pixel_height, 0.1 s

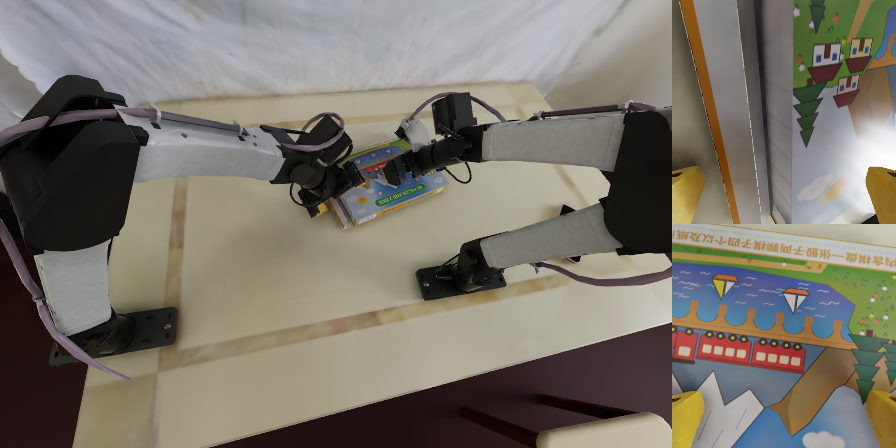R 222 514 435, -29 85 45, 83 -1 56, 94. L 54 525 338, 48 85 23, 77 -53 36, 93. Camera 567, 8 89 44, 100 -8 0

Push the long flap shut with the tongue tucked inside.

R403172042495499498501 L344195041500500501501
